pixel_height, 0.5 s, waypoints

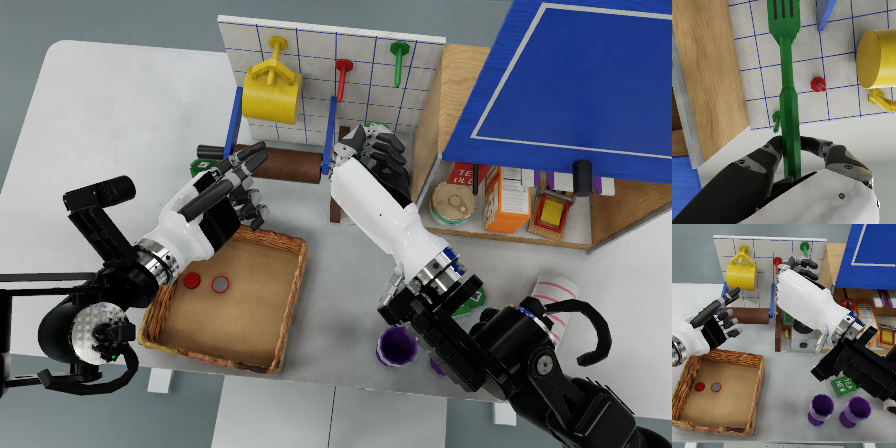R 50 497 271, 14 27 95, -97 -15 19, 4, tips -3 153 189, -4 161 211, -19 118 166, -41 124 160, -62 131 156. L -81 521 264, 72 -34 61, -14 79 60, 64, tips 12 104 204, 12 185 213, 27 115 170, 49 119 164, 70 124 158. Camera 757, 1 95 32, 100 -1 0

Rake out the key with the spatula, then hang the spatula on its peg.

R353143298521489493496t500499501 L251163244524504513488t500503500i501495501
